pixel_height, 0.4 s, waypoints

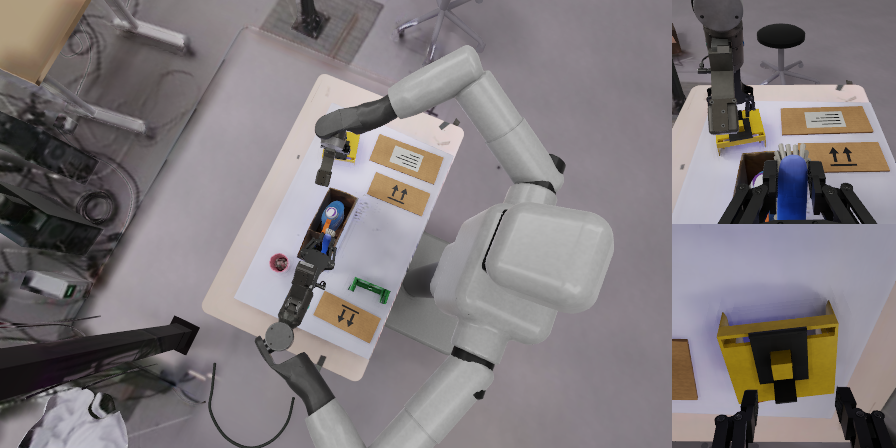R 1 1102 458, 0 97 22, -97 -6 25, 55. L -21 892 131, 39 22 89, 91 1 -40, 22. Camera 1240, 0 98 19, 100 0 0

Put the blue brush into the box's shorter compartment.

R339144123503493493501 L327239340500500500478
